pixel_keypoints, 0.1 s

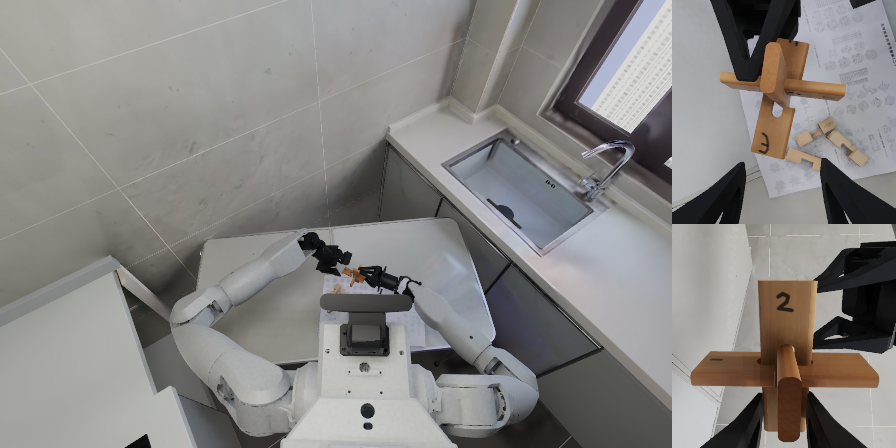R 98 185 1403, -92 -32 24, -2 -57 -82, 27. L 15 171 1378, 54 54 65, -31 84 -45, 49. Camera 1445, -2 -55 -83

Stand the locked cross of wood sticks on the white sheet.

R554587500525573497525567504 L493535502503576500511549505
